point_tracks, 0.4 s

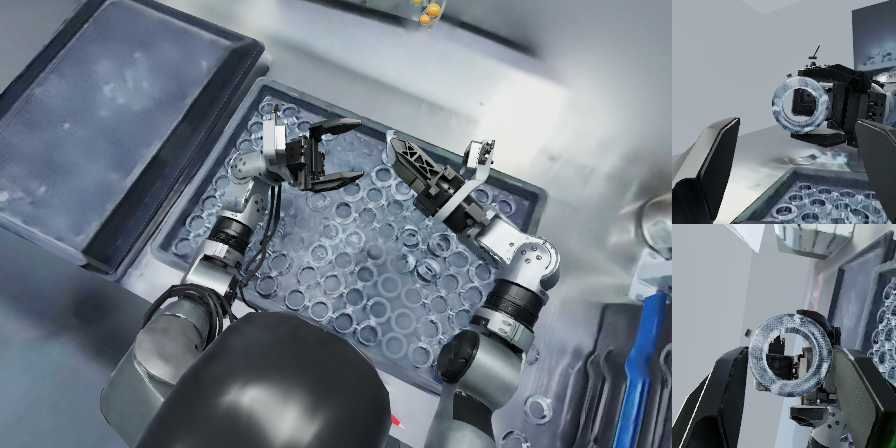R 77 -94 553, -70 -69 15, 4 17 98, 43. L 26 -100 568, 89 -12 -44, 1 97 -24, 67. Camera 710, 0 -33 -94
0: (463.4, 215.2, 0.535)
1: (397.4, 143.1, 0.522)
2: (392.5, 159.7, 0.584)
10: (281.1, 165.3, 0.621)
11: (356.0, 180.2, 0.558)
12: (354.8, 120.1, 0.578)

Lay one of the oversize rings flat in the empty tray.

0: (459.7, 211.2, 0.531)
1: (392.4, 141.0, 0.521)
2: (388.2, 152.5, 0.566)
10: (284.4, 165.6, 0.618)
11: (359.2, 181.6, 0.554)
12: (359.0, 121.7, 0.574)
